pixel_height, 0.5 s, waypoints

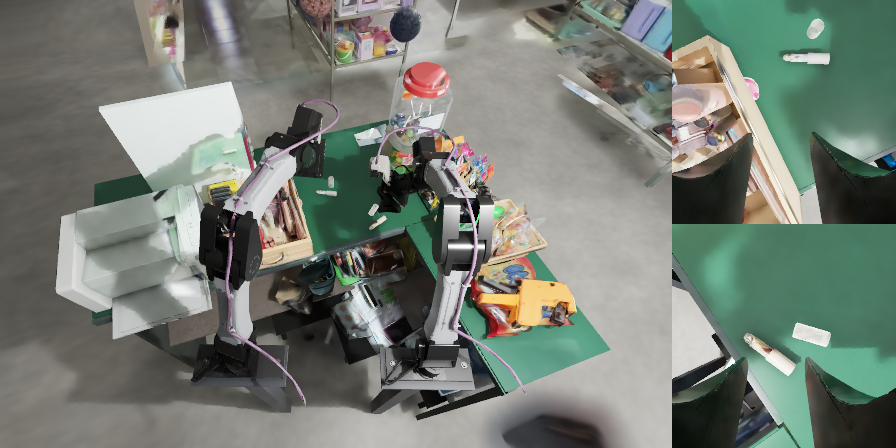R 149 835 607, -70 69 17, 24 0 97, 43. L -62 745 644, 9 77 63, 99 -1 -12, 42. Camera 937, 2 84 54, 100 -2 0

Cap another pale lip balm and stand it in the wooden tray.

R380204104500499505501 L330170094503524500501
